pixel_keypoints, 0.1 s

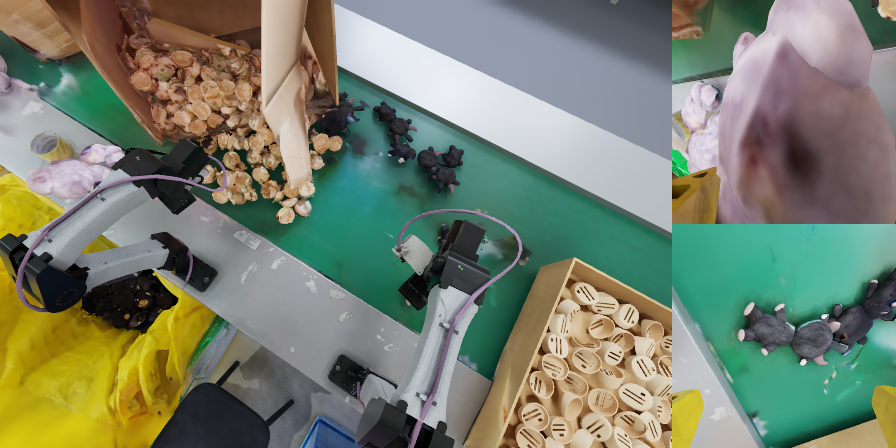R 212 121 740, 8 16 98, 73 -69 6, 94. L -429 -92 826, -46 -7 88, 56 75 35, 70. Camera 910, 0 -30 -95

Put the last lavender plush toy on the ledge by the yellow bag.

R604578500 L330439546326457516307441522
